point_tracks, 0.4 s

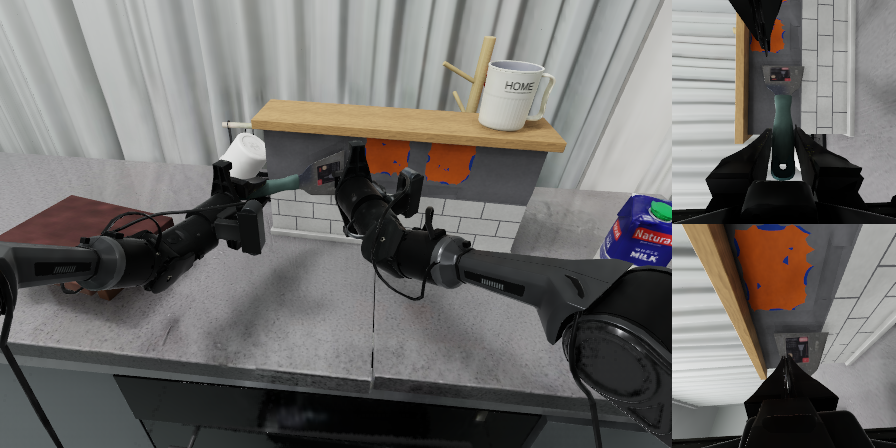R 9 -86 643, -30 -55 78, -2 82 57, 0. L -133 -56 644, 48 -47 74, -2 84 54, 27. Camera 503, 2 -82 -58
0: (366.8, 210.4, 0.550)
1: (341.6, 168.7, 0.638)
2: (341.3, 179.1, 0.649)
10: (207.2, 224.0, 0.554)
11: (259.7, 203.1, 0.656)
12: (257.3, 179.0, 0.631)

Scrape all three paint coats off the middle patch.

0: (370.7, 196.4, 0.595)
1: (344.5, 160.3, 0.683)
2: (344.1, 170.3, 0.694)
10: (221.3, 208.9, 0.555)
11: (271.8, 182.8, 0.649)
12: (271.0, 172.4, 0.637)
